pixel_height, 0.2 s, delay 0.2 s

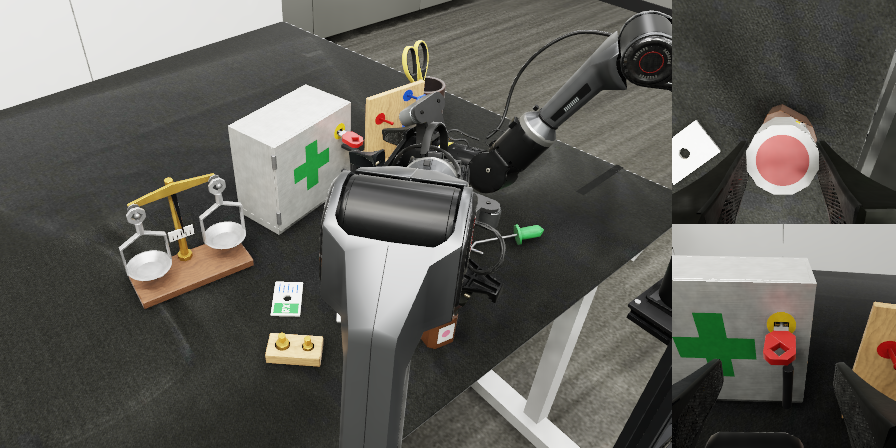R 59 545 867, -76 19 63, 64 0 77, 83. L 140 601 573, 14 97 20, 81 0 -59, 46. Camera 685, 0 64 77, 100 1 0

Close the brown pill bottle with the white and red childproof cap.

R373145140500500500501 L444288095501509498489
